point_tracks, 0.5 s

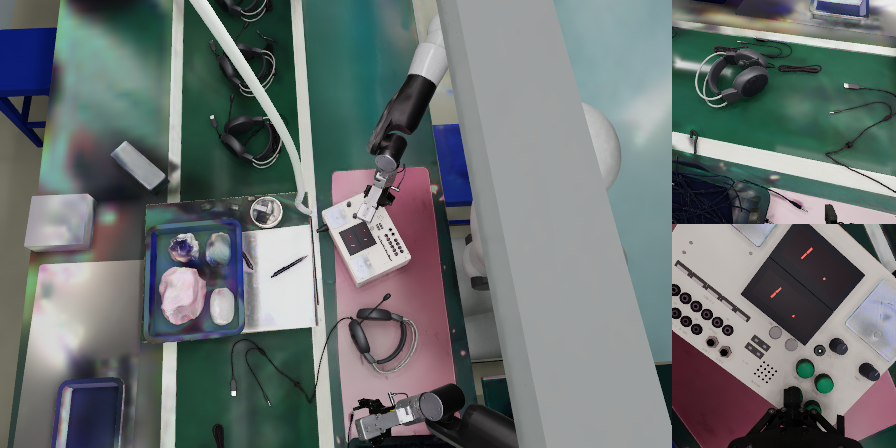R 120 -55 1512, -9 50 86, -90 -41 15, 0. L 69 482 1234, -62 44 66, -31 -90 31, 69. Camera 1499, 0 -33 -94
0: (383.4, 182.1, 1.409)
1: (379.6, 206.8, 1.511)
2: (373.4, 204.1, 1.514)
10: (399.1, 414.2, 1.155)
11: (358.5, 405.2, 1.248)
12: (370.5, 442.7, 1.220)

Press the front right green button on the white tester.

0: (379.7, 173.7, 1.400)
1: (375.9, 199.1, 1.502)
2: (369.7, 196.3, 1.505)
10: (399.0, 414.3, 1.155)
11: (358.4, 405.1, 1.248)
12: (370.5, 442.9, 1.220)
